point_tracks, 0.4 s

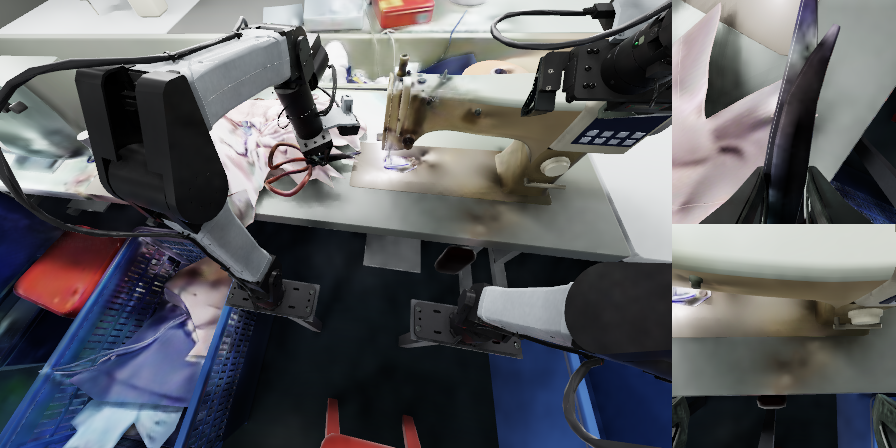R 333 -167 343, 16 0 99, 98 11 -16, 98. L -34 -158 563, 22 40 89, 32 83 -46, 24. Camera 556, -7 -48 -87
0: (667.5, 46.6, 0.225)
1: (521.4, 107.1, 0.353)
2: (614.8, 109.3, 0.333)
10: (304.2, 116.3, 0.456)
11: (324.3, 163.8, 0.553)
12: (318.9, 150.7, 0.573)

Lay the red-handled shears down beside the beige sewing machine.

0: (667.6, 46.6, 0.225)
1: (521.4, 107.0, 0.353)
2: (614.8, 109.2, 0.333)
10: (333.7, 132.2, 0.463)
11: (345.9, 175.2, 0.561)
12: (344.7, 168.8, 0.571)
